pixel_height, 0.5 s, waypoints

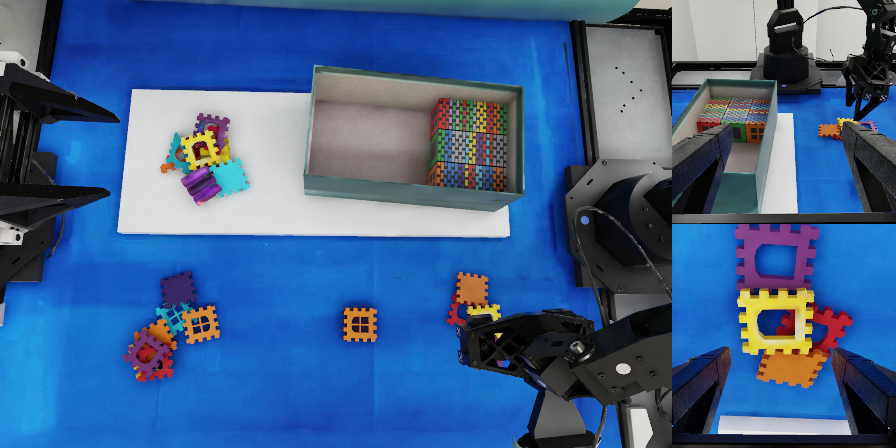R 249 599 -21, -2 99 13, -100 -1 -7, 58. L -178 358 129, 100 -2 -1, -2 -2 -100, 61. Camera 655, 6 98 20, 100 -6 0

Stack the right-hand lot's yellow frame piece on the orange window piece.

R488324020502499498501
